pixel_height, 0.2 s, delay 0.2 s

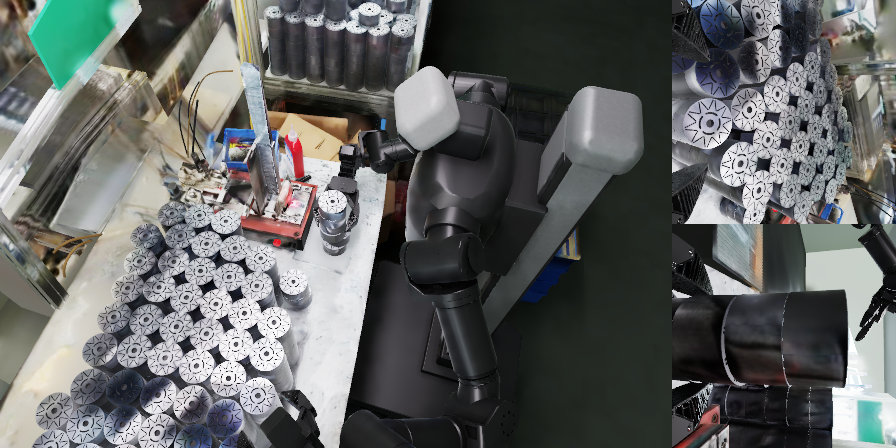R -10 1228 760, -25 11 -96, -97 0 25, 76. L -143 1006 211, -56 58 59, 71 -2 70, 92. Camera 1344, 0 84 54, 100 0 0

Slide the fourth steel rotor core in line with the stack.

R334228117500500500487
